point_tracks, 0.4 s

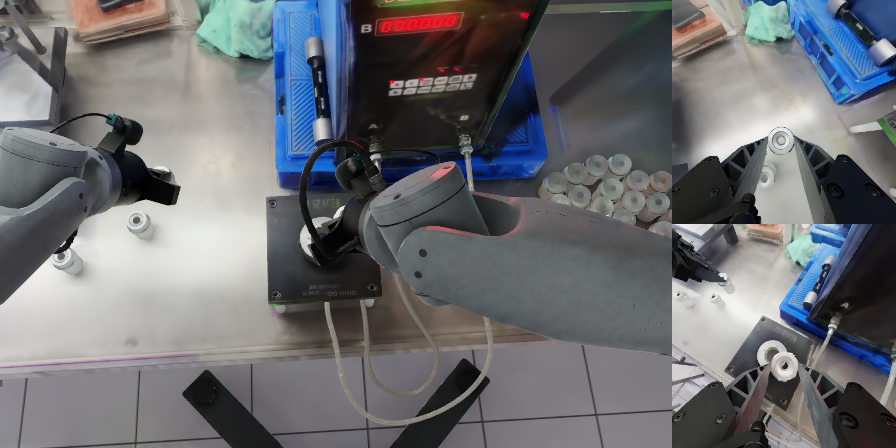R 16 -7 731, -25 -6 97, 85 -49 18, 29. L -247 -61 849, 17 -11 98, 94 32 -13, 29. Camera 879, 0 -35 -94
0: (381.8, 225.1, 0.615)
1: (331.9, 228.8, 0.727)
2: (367.2, 208.3, 0.736)
10: (109.8, 183.2, 0.731)
11: (172.6, 185.1, 0.845)
12: (140.2, 173.8, 0.852)

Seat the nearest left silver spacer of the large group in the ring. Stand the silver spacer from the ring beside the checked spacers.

0: (357.3, 229.1, 0.628)
1: (315.1, 230.7, 0.740)
2: (339.8, 215.2, 0.747)
10: (117.3, 194.3, 0.763)
11: (171.5, 192.5, 0.878)
12: (148.5, 185.1, 0.883)
